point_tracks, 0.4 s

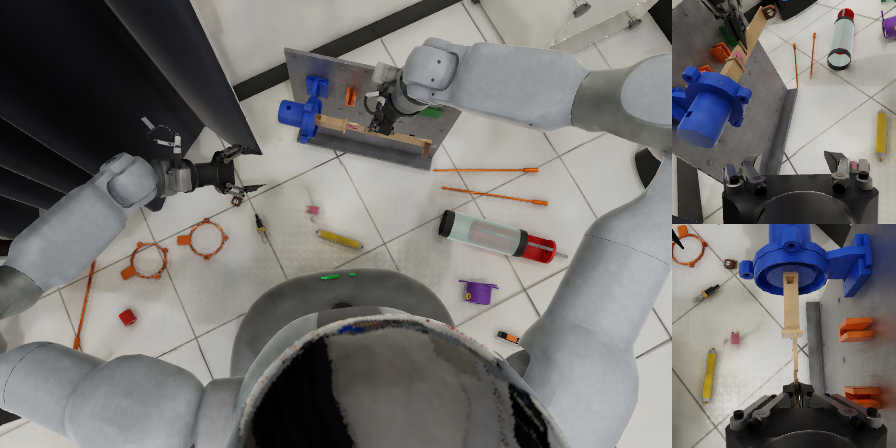R 79 -216 1000, -28 12 95, 23 -96 18, 4. L -173 -128 1016, 74 -16 66, 2 98 22, 71. Camera 1268, 0 -18 -98
0: (391.4, 110.7, 0.885)
1: (369.5, 134.5, 0.997)
2: (371.8, 124.9, 1.002)
10: (214.4, 173.5, 0.937)
11: (262.9, 188.6, 1.026)
12: (260.6, 149.2, 1.006)

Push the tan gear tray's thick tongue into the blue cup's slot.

0: (385.1, 108.9, 0.885)
1: (364.3, 132.1, 0.998)
2: (366.2, 124.1, 1.001)
10: (214.5, 173.7, 0.938)
11: (263.0, 188.6, 1.026)
12: (260.7, 149.3, 1.006)
